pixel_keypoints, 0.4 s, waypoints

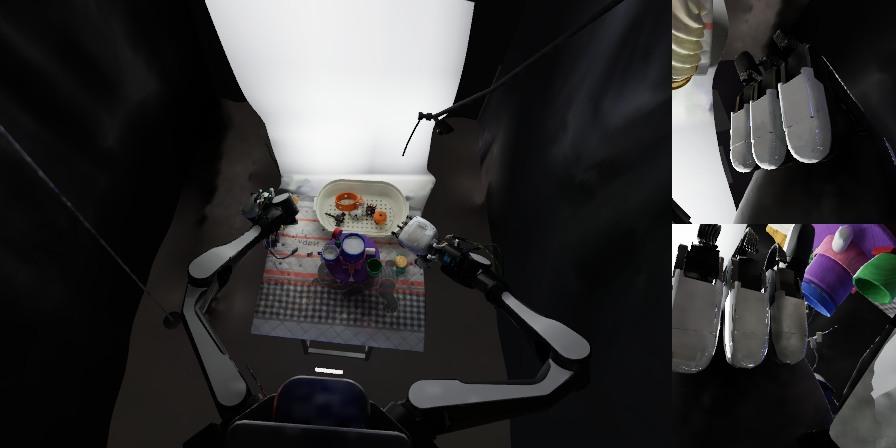R 213 73 1158, -37 48 80, 63 76 -16, 62, tips 33 116 73, 36 29 79, 22 74 7, 37 72 -7, 50 71 -23. L -190 -22 1292, 41 7 91, -89 -17 42, 78, tips 20 -123 81, 20 -19 83, 19 -76 9, 34 -74 0, 49 -77 -18. Camera 1162, 1 -52 -86

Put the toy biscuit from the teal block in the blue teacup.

R575518537550538537577559538t500500500 L420484500431486498454493502t500500500i500500500
